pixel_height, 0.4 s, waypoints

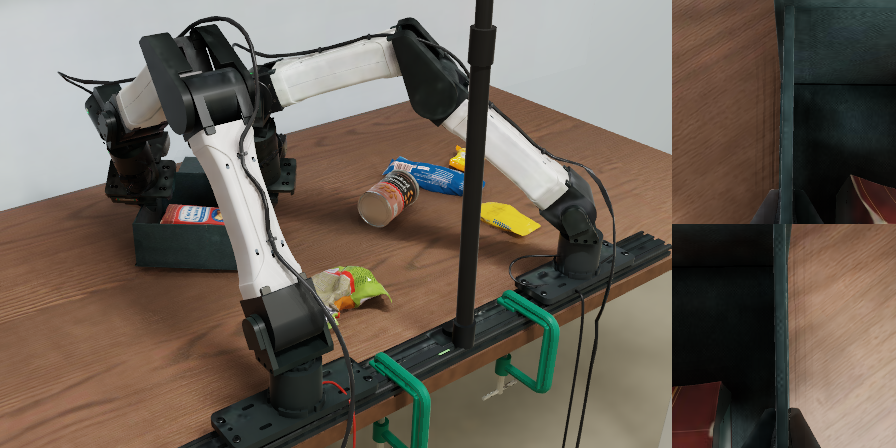R -115 634 1195, 1 91 41, 100 0 -4, 3. L -307 630 1207, -2 82 57, 100 4 -2, 3. Camera 696, 0 49 87, 100 0 0

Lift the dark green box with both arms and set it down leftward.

R269212056500497497497 L154211053500499495497
